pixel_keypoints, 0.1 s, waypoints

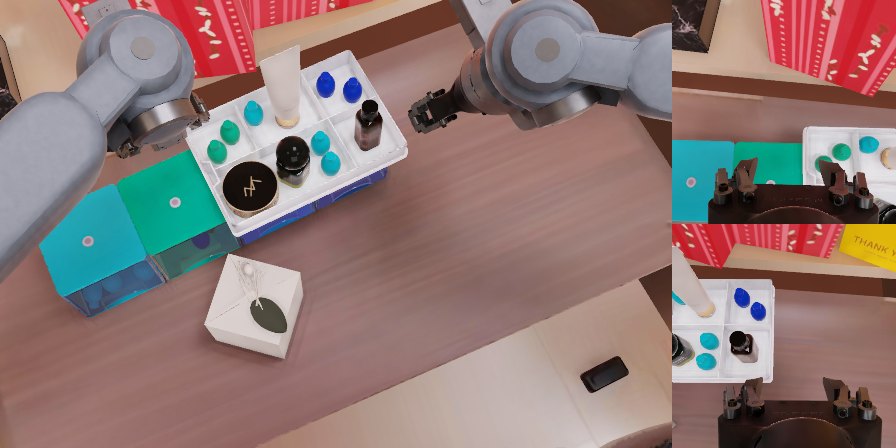R 127 -138 924, -16 3 99, 89 -43 16, 66. L -208 -105 914, -14 8 99, 89 -42 16, 67. Camera 1044, 0 -36 -93

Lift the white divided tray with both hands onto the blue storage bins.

R635303500570355499634311500 L319333495363342496293388496
